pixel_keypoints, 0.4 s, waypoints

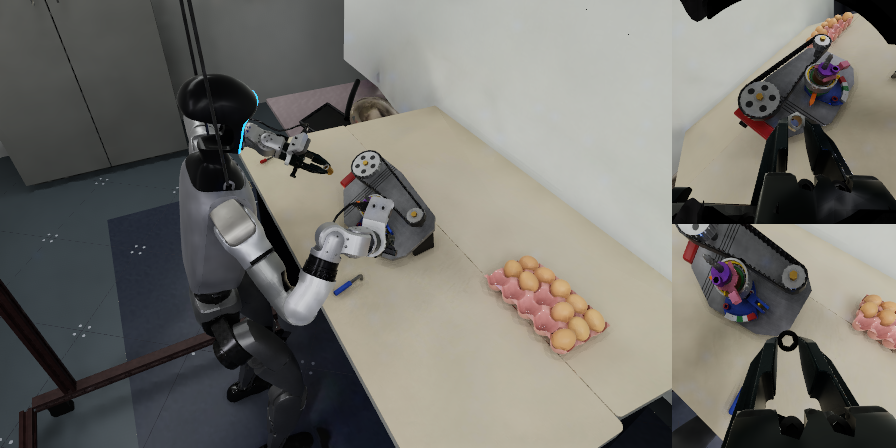R 112 33 1029, 44 -3 90, 88 22 -42, 21. L -29 -149 1228, 92 37 11, -30 88 -37, 17. Camera 863, 0 -74 -67

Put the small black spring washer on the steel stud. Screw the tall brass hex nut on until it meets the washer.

R507473562525470551533471560 L447390500488421503490412497
